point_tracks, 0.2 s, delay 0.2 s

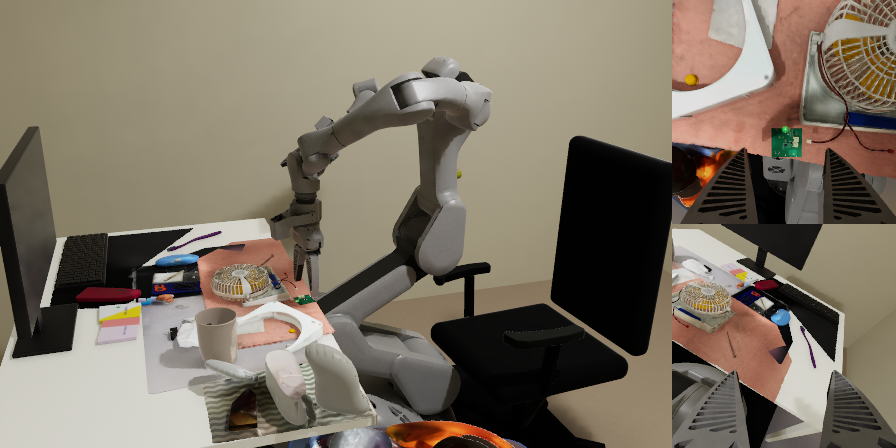R -134 -160 2168, -72 69 -5, -60 -58 55, 118. L -81 163 1798, -1 94 34, -45 -30 84, 98. Camera 820, 0 -94 -34
0: (321.4, 149.5, 2.174)
1: (306.9, 186.5, 2.130)
2: (283.0, 163.4, 2.206)
10: (305.6, 243.0, 1.757)
11: (297.3, 276.4, 1.847)
12: (315.2, 293.0, 1.748)

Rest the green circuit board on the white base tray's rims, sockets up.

10: (305.4, 243.8, 1.759)
11: (300.3, 279.5, 1.834)
12: (312.3, 290.8, 1.767)
